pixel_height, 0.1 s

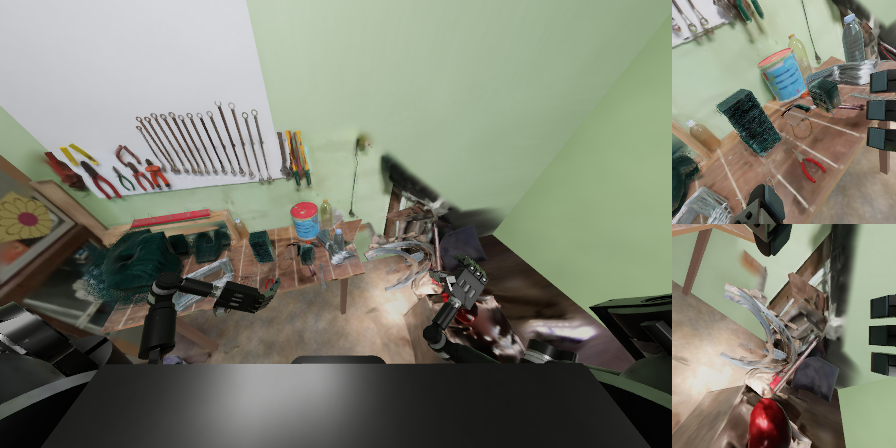R 483 755 484, -19 77 61, -98 -9 -19, 114, tips -112 -40 144, -161 -173 131, -137 -196 131, -110 -214 122. L -403 785 431, -28 34 90, 96 4 28, 114, tips -112 41 144, -161 174 130, -136 197 129, -109 215 122. Base. Camera 991, -1 68 73, 100 1 0

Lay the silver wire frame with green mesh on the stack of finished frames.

R442271235500500500500i500500500r501501500 Lt500500500i500500500m501499500r500500500 B509496495
